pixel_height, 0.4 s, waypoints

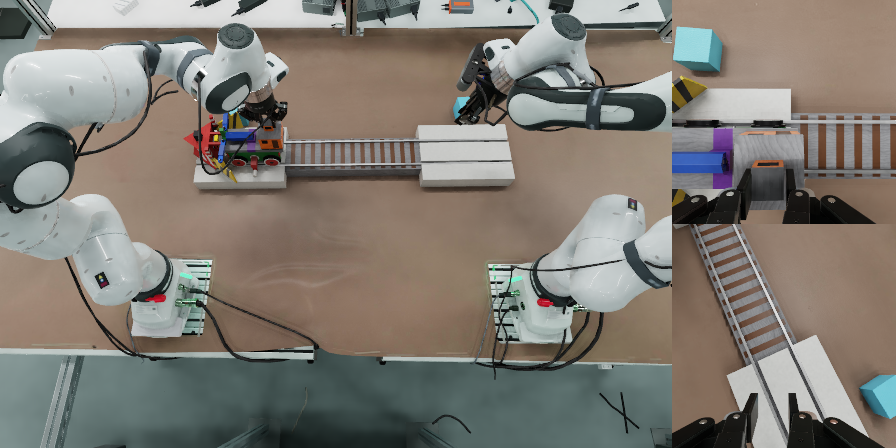R 321 895 652, -28 95 13, 42 0 91, 29. L -208 935 666, 0 99 13, 100 0 0, 29. Camera 1157, -2 93 36, 100 2 0

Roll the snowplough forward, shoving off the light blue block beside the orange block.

R462116262500500500499 L306122219500498500499
